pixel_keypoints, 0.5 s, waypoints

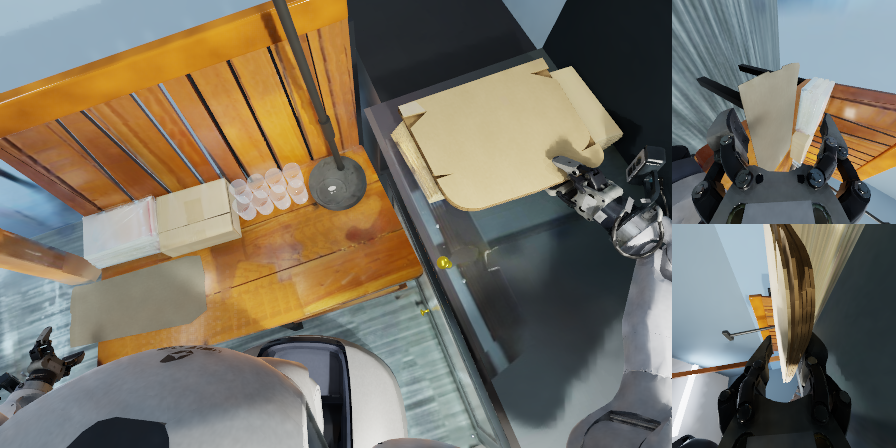R 407 -106 675, -48 -71 52, 21 48 85, 32. L -731 311 971, -20 -52 83, -28 -78 -56, 102. Camera 989, -12 -35 -93

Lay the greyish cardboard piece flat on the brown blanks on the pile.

R784506481730423482720456500 L207733500214656504243693498
